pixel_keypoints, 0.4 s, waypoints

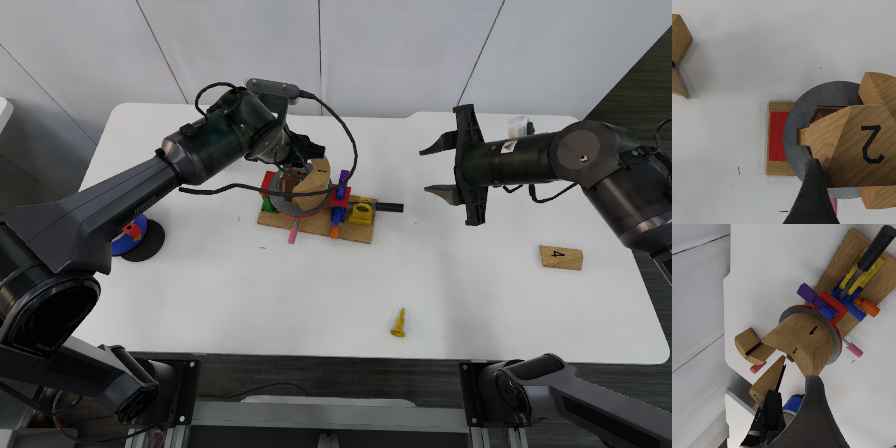R 152 -85 534, -49 -7 87, 17 97 17, 50. L -98 -131 623, 2 -6 100, 99 14 -1, 55. Camera 765, 2 -44 -90

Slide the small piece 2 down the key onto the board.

R664410500592384500599454501 L440381526461400522443396521
